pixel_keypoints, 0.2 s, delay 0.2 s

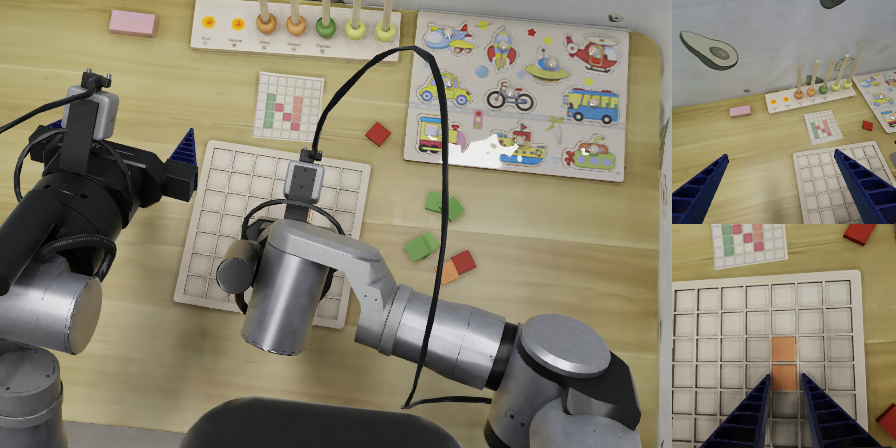R -49 13 1136, -2 -23 97, 98 17 6, 34. L -207 -108 944, 22 -65 73, 96 26 -6, 103. Camera 1126, 0 -24 -97

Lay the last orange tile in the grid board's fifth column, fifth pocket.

R473552474462508478499524476
